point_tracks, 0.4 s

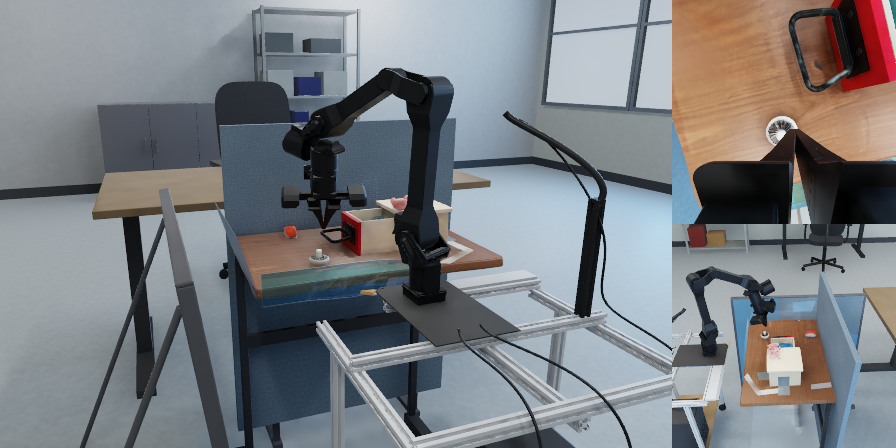R -28 1 1222, -2 85 53, 100 -2 7, 0. Camera 423, 0 -96 -27
0: (323.9, 177.5, 1.158)
1: (319.2, 224.4, 1.221)
2: (327.9, 224.2, 1.223)

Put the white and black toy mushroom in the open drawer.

0: (322.4, 181.9, 1.155)
1: (307.3, 228.8, 1.217)
2: (337.4, 227.9, 1.222)
